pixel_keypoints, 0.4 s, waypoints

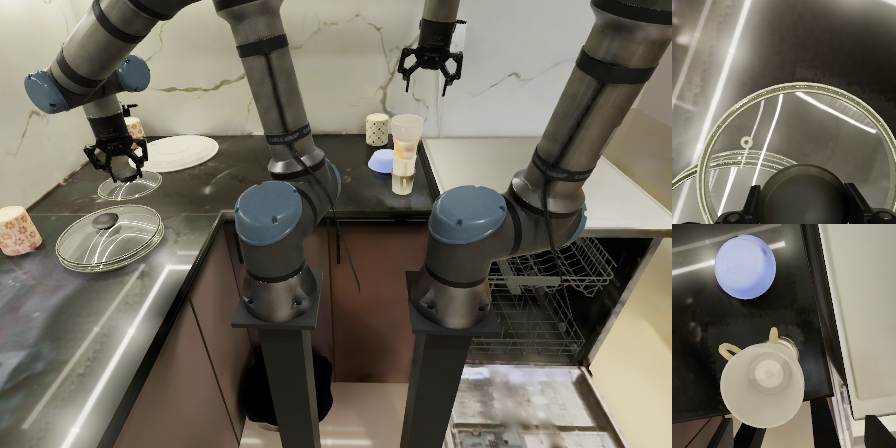R 224 -329 978, -5 79 61, 97 18 -16, 87. L -545 -124 1013, 3 82 57, 94 -22 27, 59. Camera 579, -3 -82 -57

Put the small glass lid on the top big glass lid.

R598230500 L241396376271462385253471385
